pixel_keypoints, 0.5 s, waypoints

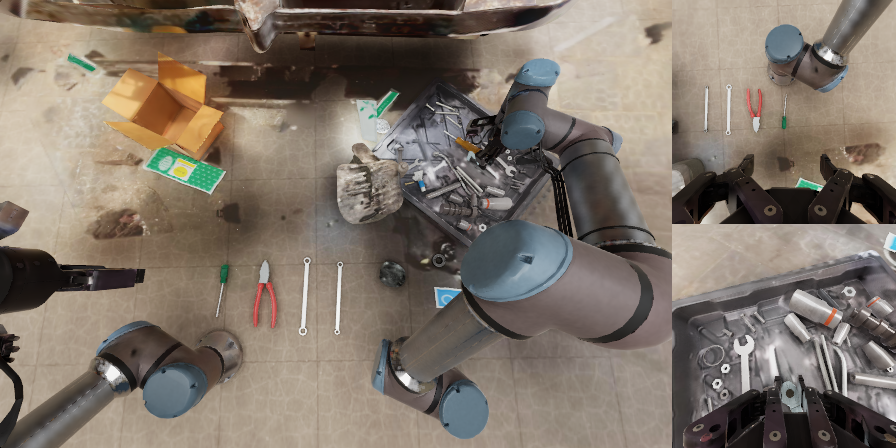R 499 -202 804, 17 42 89, -86 50 -7, 24. L -377 86 414, 2 16 99, -100 -4 3, 87. Camera 814, -2 -16 -99

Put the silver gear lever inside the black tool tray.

R661373514654405513639418512 L193582499250573500313577499
